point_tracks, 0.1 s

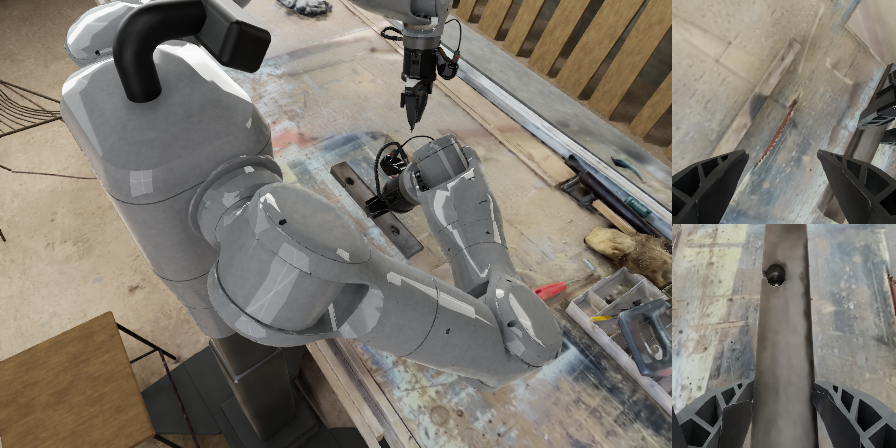R 93 -30 1000, -36 22 90, 83 -37 42, 43. L 174 -228 1029, 1 84 55, -40 51 -77, 54. Camera 840, 1 -61 -79
0: (407.4, 194.3, 0.891)
1: (367.6, 215.2, 0.986)
2: (390.9, 204.8, 1.013)
10: (418.9, 65.8, 0.964)
11: (409.9, 127.0, 1.001)
12: (418.8, 115.8, 1.058)

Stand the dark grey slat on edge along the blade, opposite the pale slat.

0: (423.7, 195.2, 0.873)
1: (386.6, 211.3, 0.975)
2: (394.4, 209.6, 0.984)
10: (415.7, 68.2, 0.958)
11: (409.9, 130.3, 0.987)
12: (415.7, 119.8, 1.049)
